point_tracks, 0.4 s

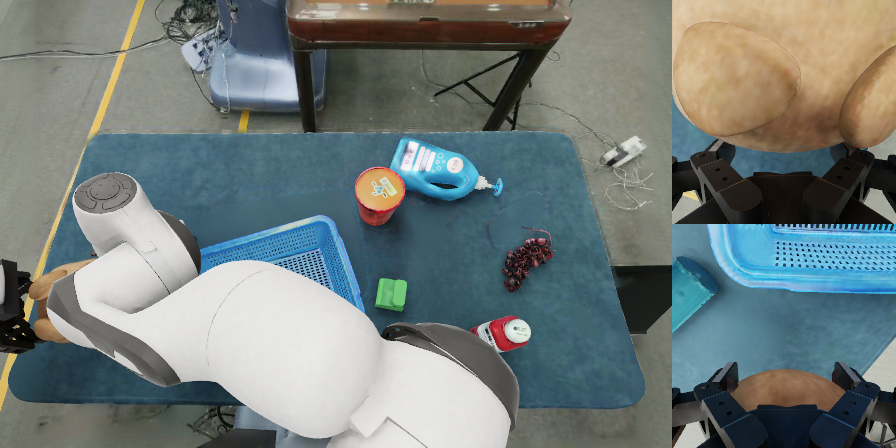R -379 119 717, -29 48 83, 34 86 -39, 85. L -564 174 697, 13 33 94, 35 87 -35, 85. Camera 859, -2 -39 -92
0: (135.4, 259.2, 0.617)
1: (142.6, 259.9, 0.737)
2: (149.5, 308.4, 0.696)
10: (-19.7, 307.0, 0.585)
11: (47.6, 340.2, 0.678)
12: (43.8, 288.6, 0.715)

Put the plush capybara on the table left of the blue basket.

0: (131.4, 266.5, 0.671)
1: (139.9, 264.8, 0.792)
2: (146.2, 310.3, 0.752)
10: (2.6, 308.8, 0.648)
11: (61.2, 339.9, 0.741)
12: (58.6, 292.2, 0.779)
